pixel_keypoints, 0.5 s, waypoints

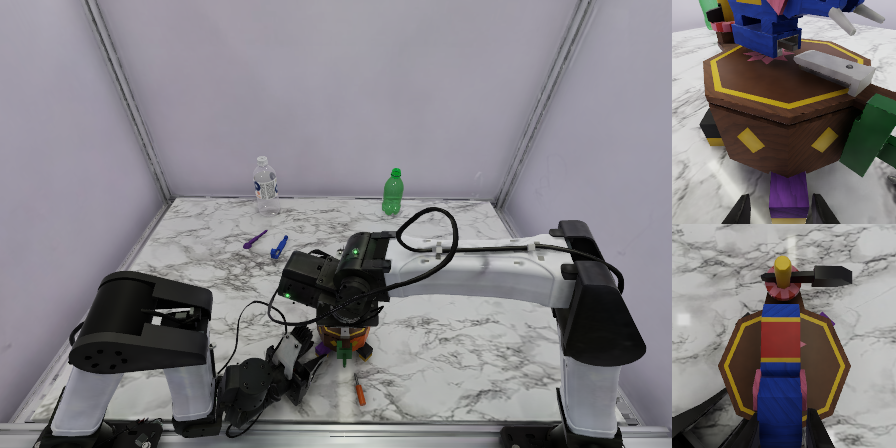R 18 165 612, -2 35 94, 100 2 1, 22. L -43 268 667, 68 -23 70, 71 46 -53, 39. Camera 659, 1 -77 -64

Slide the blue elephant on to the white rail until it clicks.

R512618500501628500517629500 L436742502491705503474680498
